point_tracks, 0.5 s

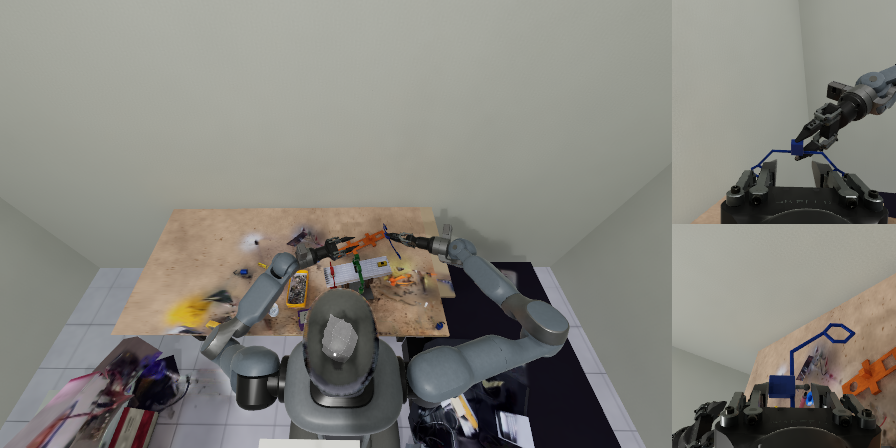R 231 54 1187, -83 -16 53, 45 35 82, 45. L 76 75 1138, 92 -28 26, 37 79 -48, 39. Camera 1254, -3 -62 -78
0: (417.1, 241.9, 1.124)
1: (387.3, 234.0, 1.160)
2: (391.7, 238.7, 1.214)
10: (327.3, 251.0, 1.107)
11: (357.3, 248.1, 1.123)
12: (351.5, 236.4, 1.152)

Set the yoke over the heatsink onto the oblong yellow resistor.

0: (415.0, 242.5, 1.107)
1: (386.3, 235.0, 1.155)
2: (387.3, 236.6, 1.172)
10: (343.8, 243.6, 1.113)
11: (373.6, 243.7, 1.129)
12: (368.5, 231.5, 1.157)
